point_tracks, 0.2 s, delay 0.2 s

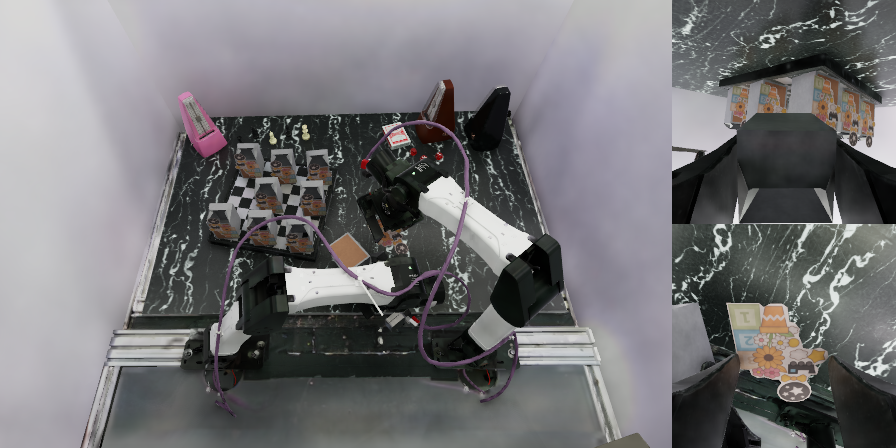R 126 15 890, -14 25 96, 91 -36 22, 72. L 54 106 874, -22 -1 98, -79 58 -17, 62. Camera 956, -3 -48 -88
0: (404.4, 217.1, 0.775)
1: (371.6, 237.4, 0.880)
2: (405.2, 223.4, 0.900)
10: (375.1, 276.7, 0.757)
11: (344.9, 279.7, 0.867)
12: (372.3, 258.6, 0.881)

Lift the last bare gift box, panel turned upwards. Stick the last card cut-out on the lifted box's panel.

0: (378.0, 222.2, 0.745)
1: (349.2, 241.7, 0.852)
2: (383.9, 228.8, 0.869)
10: (373.6, 307.8, 0.786)
11: (340.6, 296.4, 0.892)
12: (368.6, 280.8, 0.907)
